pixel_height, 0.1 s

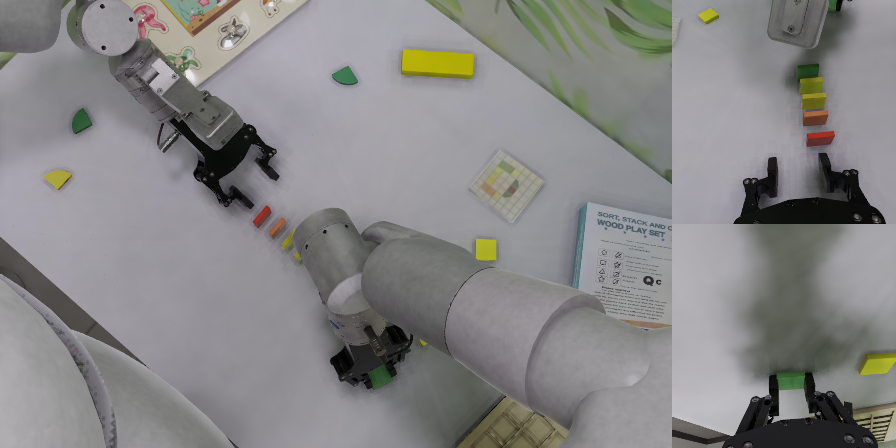R 48 987 49, 17 93 -33, 89 0 46, 24. L -99 982 274, 60 63 -50, -65 0 -76, 39. Camera 1004, 0 98 22, 100 0 0

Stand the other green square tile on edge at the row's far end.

R377371021500500501493 L254184022500500500501
